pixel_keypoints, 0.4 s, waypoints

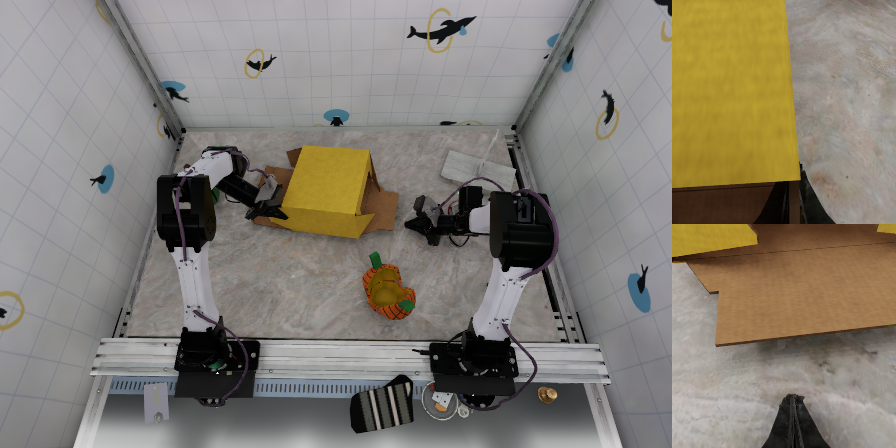R 210 2 1064, -81 -1 58, 35 -81 48, 0. L -145 -23 1021, 79 49 37, -27 82 -51, 3. Camera 946, -3 -50 -87

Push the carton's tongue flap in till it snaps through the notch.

R604498504563501505564493504 L410454500447490502448484498
